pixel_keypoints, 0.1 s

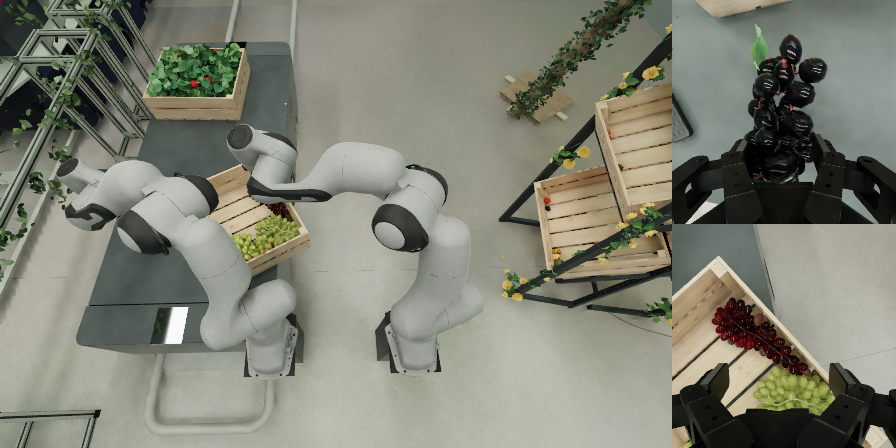R -236 -172 1120, 2 14 99, 97 22 -5, 85. L -744 -13 1191, 6 45 89, 29 84 -45, 50. Camera 1204, 0 -46 -89

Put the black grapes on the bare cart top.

R423411501417423502448433499 L284475516306503522305492507
